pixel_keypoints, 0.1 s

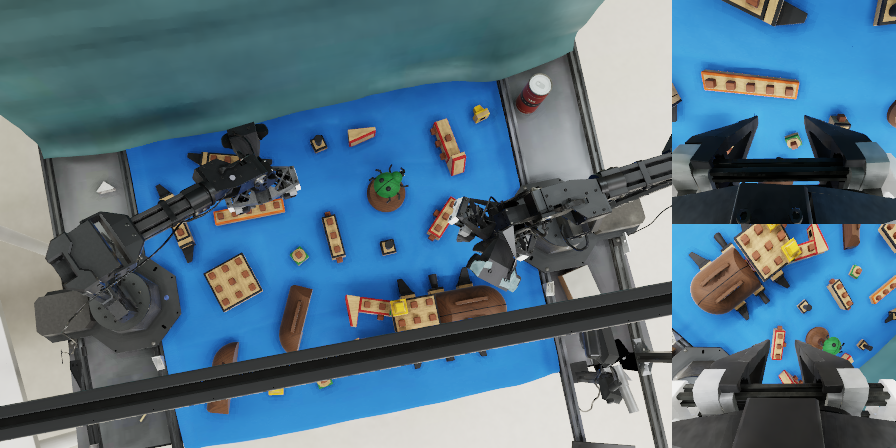R 246 30 1146, -30 28 91, -88 -46 -15, 29. L -146 -54 1328, 1 20 98, 95 -32 6, 54. Camera 1399, 0 -21 -98

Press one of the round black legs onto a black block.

R669497502645535502620514501 L462461499484474499448489499
